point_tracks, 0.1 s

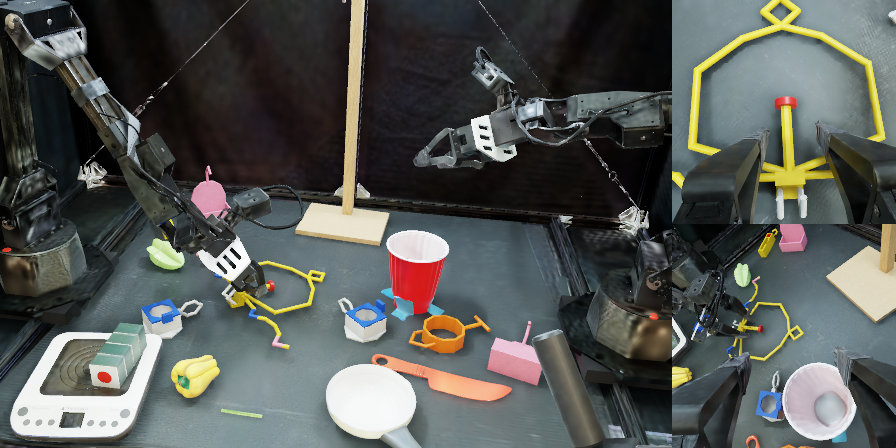R 145 -95 956, -80 19 57, 58 -2 81, 63. L -133 101 1046, 51 53 68, 55 41 -73, 34. Camera 618, 4 -88 -47
0: (506.6, 141.1, 0.888)
1: (418.4, 160.0, 0.923)
2: (443.3, 163.5, 0.990)
10: (209.7, 248.4, 0.965)
11: (263.8, 293.0, 1.026)
12: (248.9, 277.3, 1.066)

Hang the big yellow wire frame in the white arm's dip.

10: (212.8, 251.9, 0.972)
11: (265.7, 296.2, 1.034)
12: (251.0, 280.3, 1.073)
